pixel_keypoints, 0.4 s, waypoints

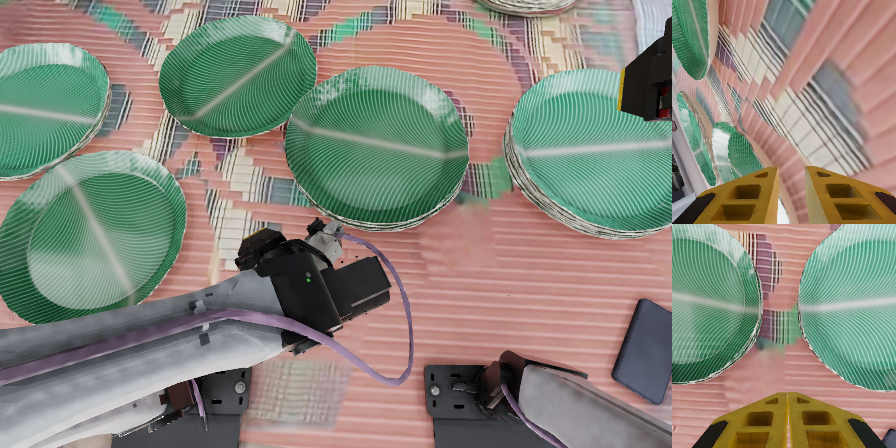R 275 -119 305, 2 -15 99, 100 -1 -2, 0. L -108 34 491, -39 -38 84, 35 78 52, 13. Camera 557, -2 -35 -94

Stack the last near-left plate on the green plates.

R913230501 L415565522380549486364535484
